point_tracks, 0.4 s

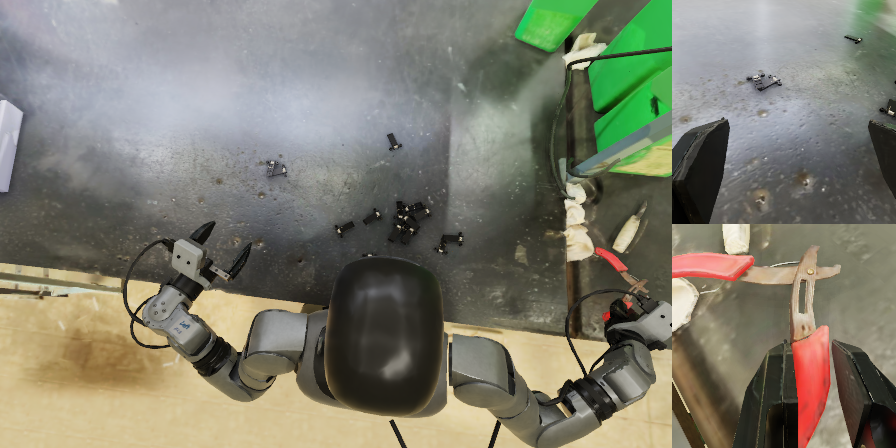R 574 165 758, 51 -42 75, 73 68 -12, 22. L -200 23 714, 49 -74 47, 87 45 -20, 80. Camera 813, 0 -25 -97
0: (628.1, 346.9, 0.668)
1: (616.0, 299.7, 0.760)
2: (633.2, 314.5, 0.755)
10: (186.2, 288.5, 0.657)
11: (251.3, 248.5, 0.704)
12: (207.9, 224.3, 0.724)

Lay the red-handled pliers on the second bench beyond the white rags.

0: (636.8, 352.2, 0.679)
1: (632.3, 314.5, 0.771)
2: (640.0, 322.4, 0.767)
10: (186.2, 288.5, 0.657)
11: (251.3, 248.5, 0.703)
12: (207.9, 224.3, 0.724)
